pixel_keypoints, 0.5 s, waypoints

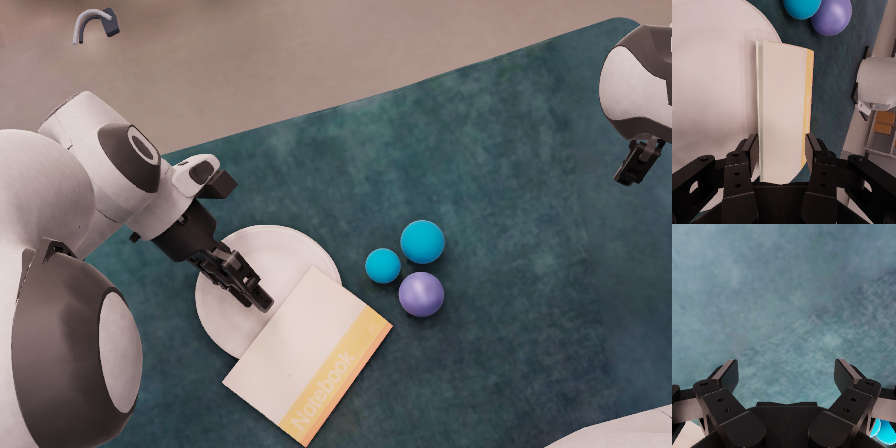R 375 -92 911, 0 42 91, -48 80 -37, 84. L -110 95 958, 61 68 41, 53 4 -85, 42. Camera 988, 0 -43 -90

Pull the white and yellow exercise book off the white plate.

R837308500810344500784439500 L348520505423614500403608505
